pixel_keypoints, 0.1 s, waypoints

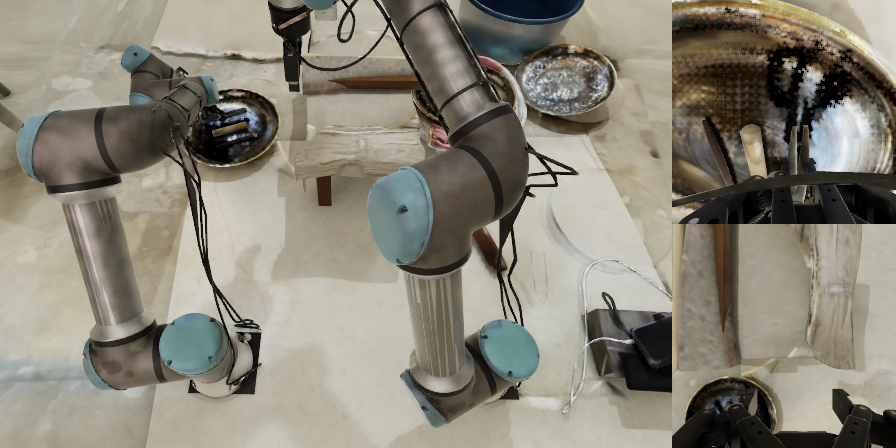R -88 -322 858, -2 50 86, 0 86 -50, 82. L -375 -353 1279, 50 26 83, -36 -81 47, 20. Camera 986, -1 -50 -87

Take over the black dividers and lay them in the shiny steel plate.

R455204499461256501459307498 L357312504385332507388350500
